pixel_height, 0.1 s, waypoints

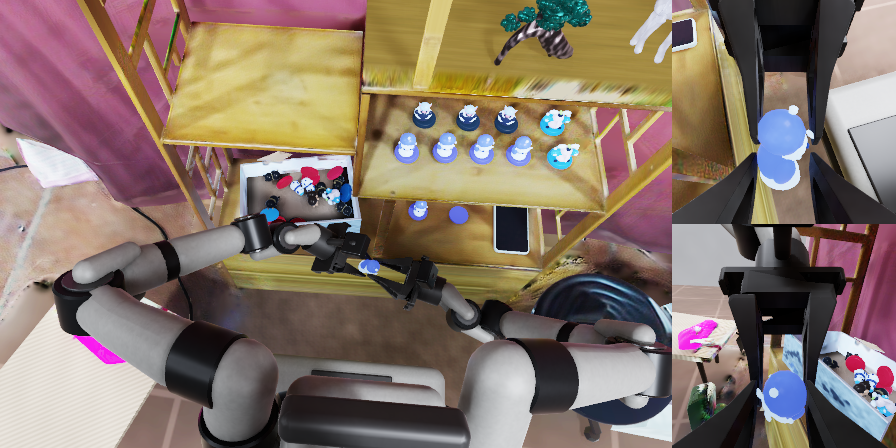R 89 961 331, -94 -3 34, 34 -9 93, 30. L 64 975 342, 76 61 -21, -34 10 -94, 33. Camera 1135, 1 91 41, 100 -1 0

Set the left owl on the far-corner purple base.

R376269174500501500495 L362266160499500500512
